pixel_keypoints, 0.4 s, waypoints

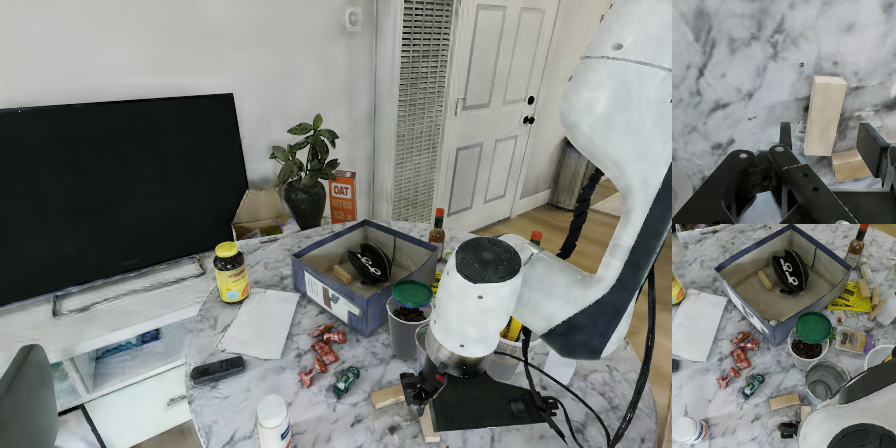R 171 315 586, 0 80 59, -100 4 -5, 52. Camera 601, -2 -89 -45

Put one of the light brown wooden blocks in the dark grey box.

R604741532610791528573796529
